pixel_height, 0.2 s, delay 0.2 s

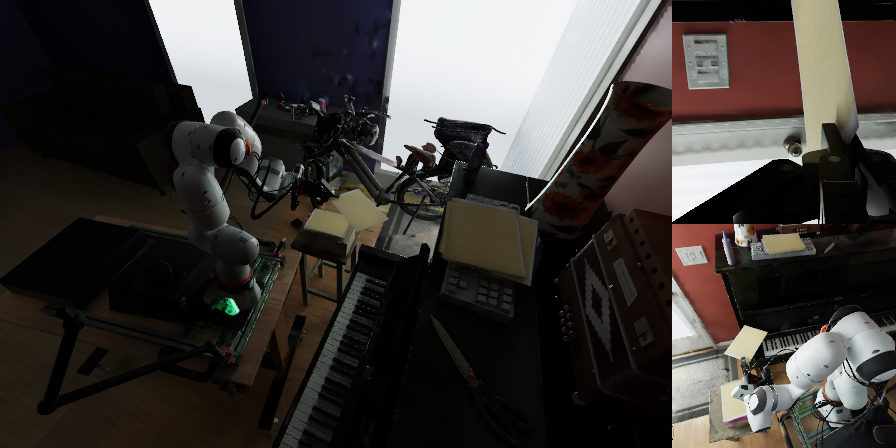R 2 787 972, 96 15 -24, -15 99 3, 4. Camera 1102, 0 70 71, 100 0 0

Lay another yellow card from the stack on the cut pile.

R350190406500533499496
